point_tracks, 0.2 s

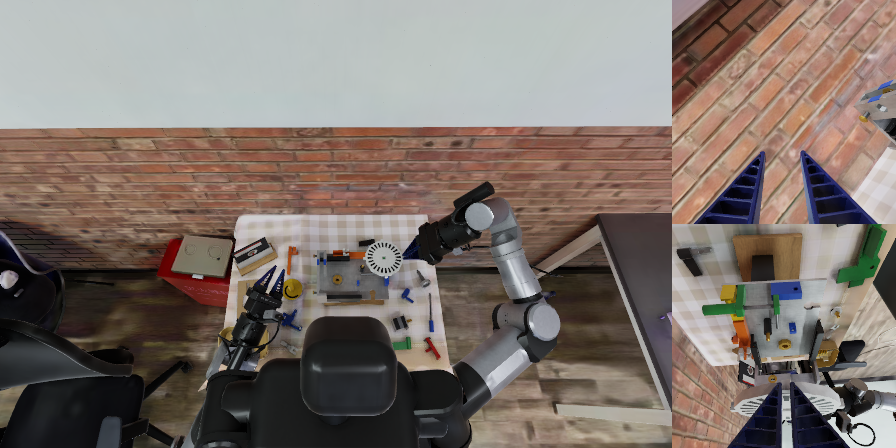R 208 97 1017, -52 44 73, 4 87 -50, 9. L -175 143 1049, 46 -88 12, 67 43 60, 31. Camera 1296, 0 -45 -89
0: (435.0, 240.1, 0.929)
1: (405.0, 252.2, 1.024)
2: (406.3, 261.0, 1.010)
10: (260.1, 305.8, 1.034)
11: (285.3, 273.2, 1.065)
12: (272.6, 267.4, 1.034)

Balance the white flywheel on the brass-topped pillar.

0: (431.3, 241.0, 0.923)
1: (401.7, 255.1, 1.015)
2: (402.9, 261.2, 1.005)
10: (260.2, 305.6, 1.034)
11: (286.1, 273.6, 1.062)
12: (273.8, 267.7, 1.032)
